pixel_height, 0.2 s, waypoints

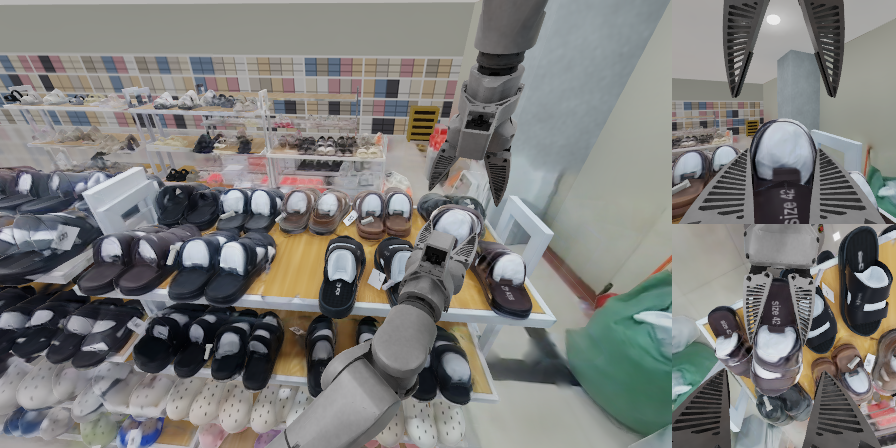R 264 251 505, 15 95 27, -87 0 50, 118. L 254 340 490, 51 -2 86, 86 0 -51, 82. Base. Camera 515, 0 55 84, 100 0 0

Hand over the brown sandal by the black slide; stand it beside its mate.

R463192265500500500502 L452232176501499500460 B500500500
